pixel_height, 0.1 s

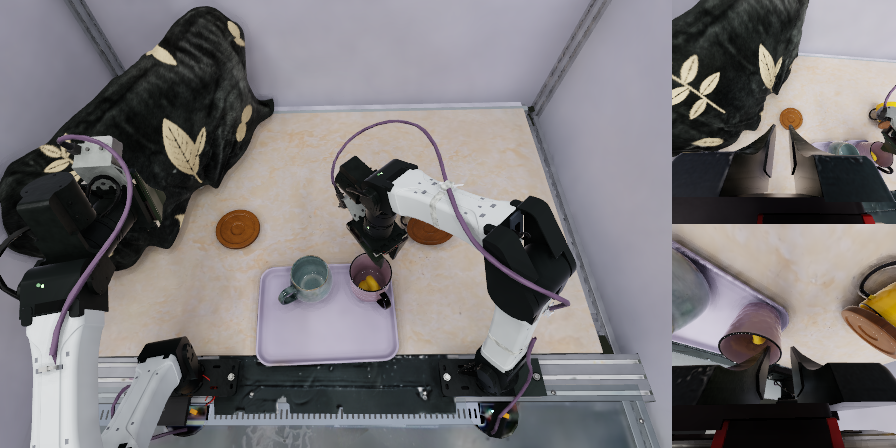R 83 764 345, -4 100 4, 80 0 59, 33. L -334 556 375, 5 37 93, 100 -9 -2, 20. Camera 855, -2 87 49, 100 2 0

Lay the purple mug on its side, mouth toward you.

R385263077496502497499 L153195299
